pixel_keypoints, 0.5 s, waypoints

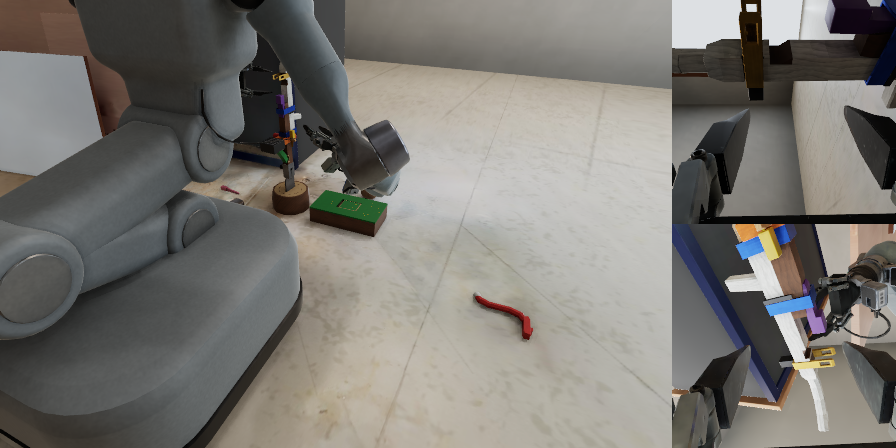R -69 -291 1198, -63 -59 50, -69 12 -72, 63. L -213 -453 1265, 100 8 2, -8 86 50, 62. Camera 755, 0 -83 -56

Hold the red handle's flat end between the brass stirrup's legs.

R512404465505380482481368481 L389297509424331525430289531
